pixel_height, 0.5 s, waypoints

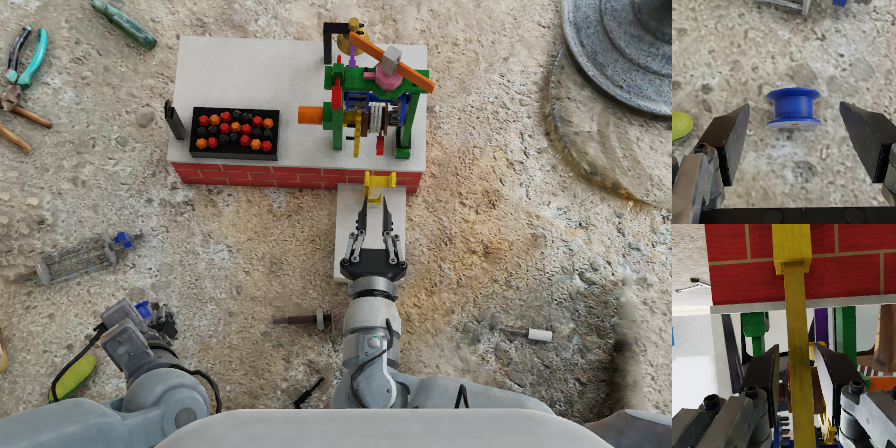R 56 1053 313, 4 23 97, -100 -1 5, 24. L -299 1129 157, -36 81 47, 80 0 61, 60. Camera 1201, 0 97 26, 100 0 0

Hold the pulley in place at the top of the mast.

R374216157500500500501 L136318072500500500501
